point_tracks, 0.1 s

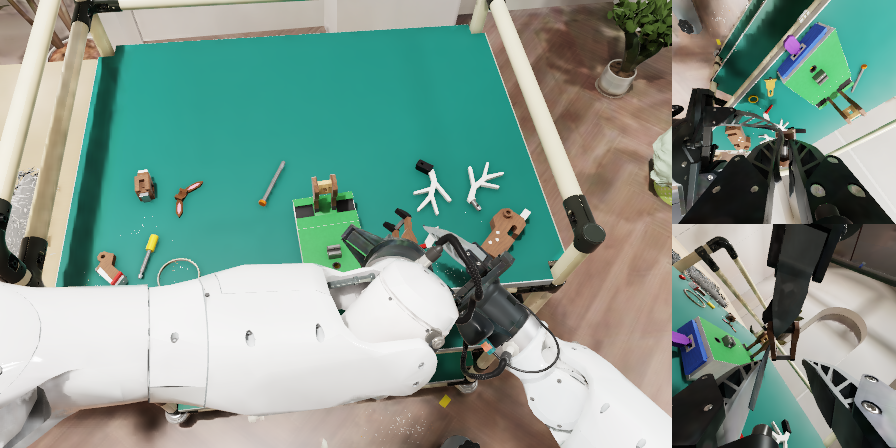R 111 27 718, -70 -69 16, 54 -67 -51, 47. L 86 33 687, 15 -22 96, -78 -62 -2, 7. Camera 746, 1 -51 -86
0: (483.8, 307.8, 0.699)
1: (402.7, 259.8, 0.735)
2: (433.7, 227.7, 0.701)
10: (399.3, 279.1, 0.571)
11: (394.2, 242.7, 0.686)
12: (410.6, 255.8, 0.687)

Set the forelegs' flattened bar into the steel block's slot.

0: (477.9, 303.4, 0.700)
1: (397.2, 255.9, 0.736)
2: (428.0, 223.3, 0.702)
10: (399.3, 279.0, 0.571)
11: (396.4, 244.3, 0.686)
12: (408.3, 253.9, 0.687)
